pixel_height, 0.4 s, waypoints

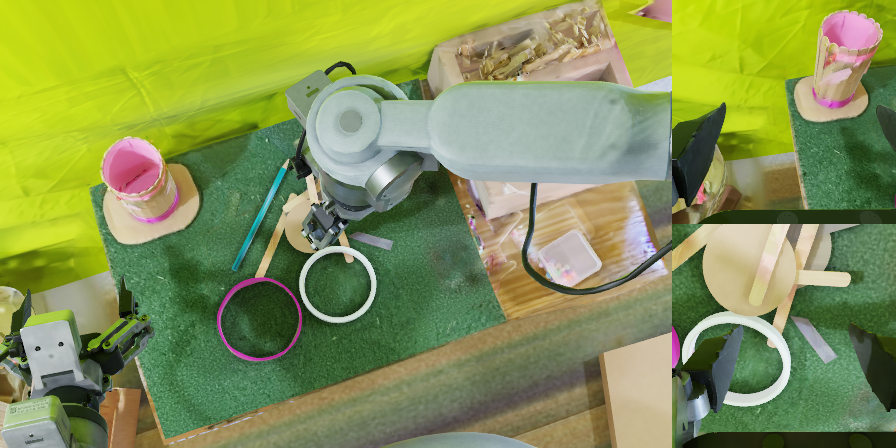R 16 1047 277, -2 100 -2, 81 3 59, 67. L -264 930 182, -16 55 82, 98 1 19, 92. Camera 1087, 0 97 26, 100 0 0

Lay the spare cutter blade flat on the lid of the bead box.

R372229044504439498501
